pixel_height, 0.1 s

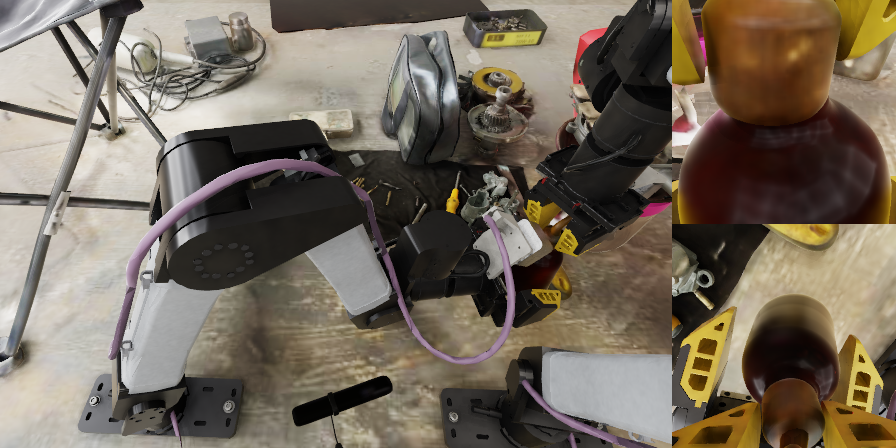R 259 364 261, -1 100 -2, 46 -2 -89, 28. L 264 440 260, 98 13 18, 18 0 -98, 86. Camera 533, -1 80 60, 100 1 0

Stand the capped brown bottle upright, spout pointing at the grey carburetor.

R555229172501501500472 L528270081498500504499
